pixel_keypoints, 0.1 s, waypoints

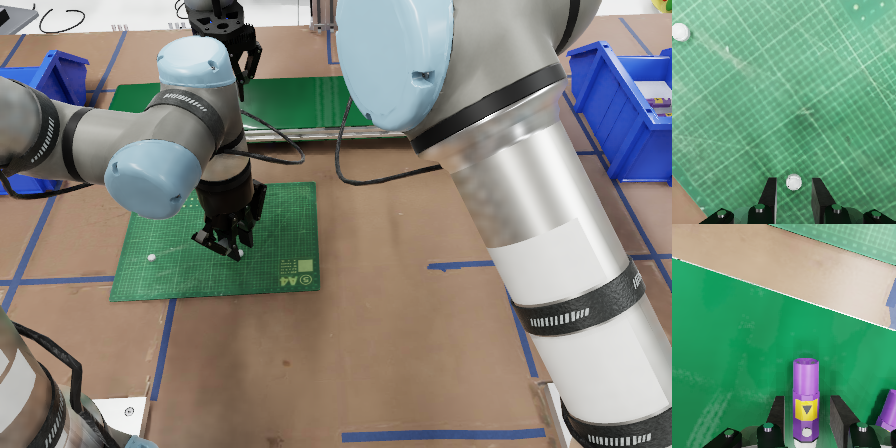R -188 -225 900, 1 65 76, -93 29 -23, 33. L -146 35 768, 1 65 76, 53 -65 55, 26. Camera 631, -1 -65 -76

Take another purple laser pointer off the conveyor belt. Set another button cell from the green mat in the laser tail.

R383222503408311503382320504 L391457505413524503396551506
